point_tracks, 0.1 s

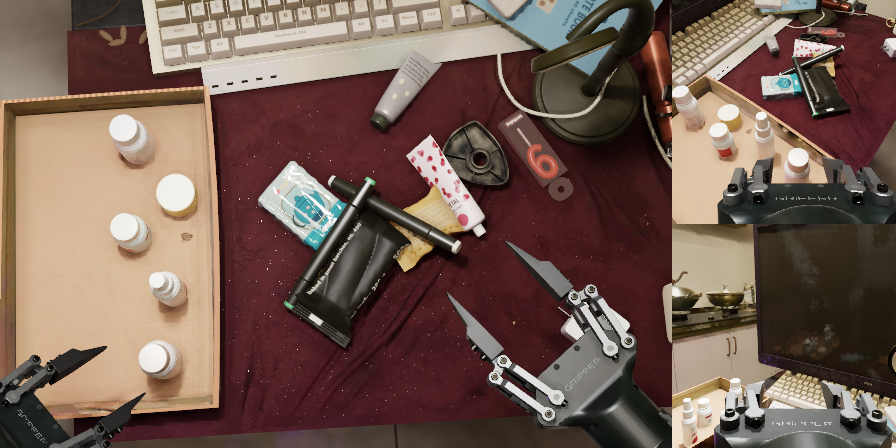R 112 40 781, -65 -71 27, 75 -65 11, 57. L -182 126 871, 53 -34 77, 66 74 -13, 50. Camera 1000, 0 -18 -98
0: (601.6, 398.4, 0.749)
1: (447.6, 311.9, 0.777)
2: (523.5, 243.9, 0.786)
10: (4.7, 448.2, 0.778)
11: (143.8, 407.6, 0.866)
12: (90.4, 343.9, 0.875)

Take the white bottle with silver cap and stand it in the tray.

0: (601.6, 398.4, 0.749)
1: (447.3, 312.1, 0.777)
2: (523.8, 243.7, 0.786)
10: (0.5, 449.9, 0.768)
11: (141.9, 409.0, 0.856)
12: (87.5, 344.1, 0.866)
